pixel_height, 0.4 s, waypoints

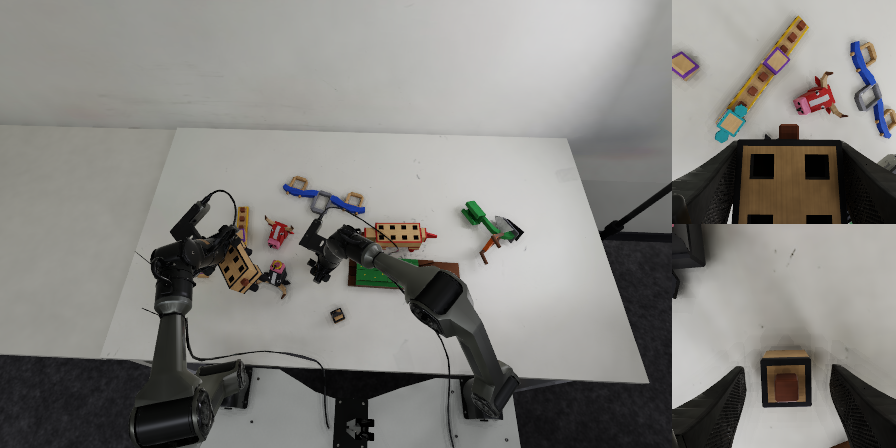R -45 969 399, -24 96 12, 45 0 90, 61. L -268 788 370, 9 86 49, 69 -41 59, 63. Camera 996, -1 88 48, 100 1 0

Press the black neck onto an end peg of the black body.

R322266020499500501499 L226248208500500500459
